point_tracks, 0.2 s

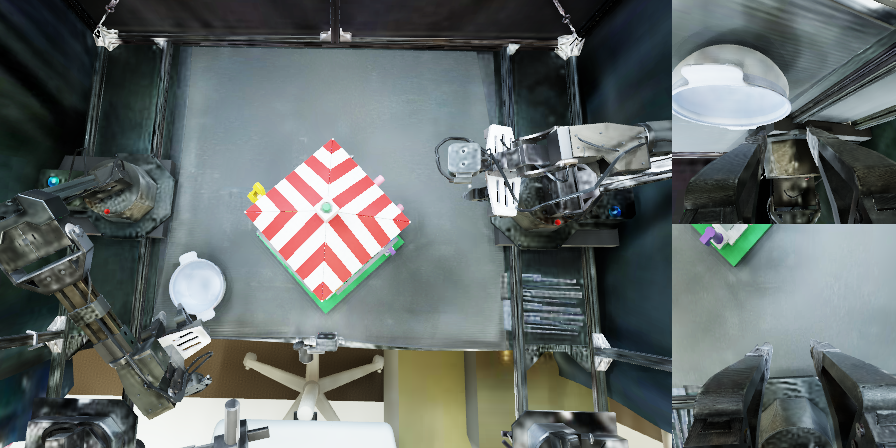R 247 -71 749, -32 15 93, 3 -98 17, 28. L -340 183 824, -26 -43 86, -91 42 -7, 31. Camera 935, 0 -18 -98
0: (513.9, 168.1, 0.637)
1: (467.1, 198.5, 0.745)
2: (466.5, 174.1, 0.754)
10: (165.7, 353.3, 0.721)
11: (160.2, 317.5, 0.823)
12: (183.3, 306.8, 0.826)

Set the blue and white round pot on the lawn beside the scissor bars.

0: (513.9, 168.1, 0.637)
1: (467.1, 198.8, 0.745)
2: (466.5, 173.8, 0.754)
10: (166.4, 348.3, 0.733)
11: (160.6, 313.7, 0.835)
12: (183.8, 303.0, 0.838)
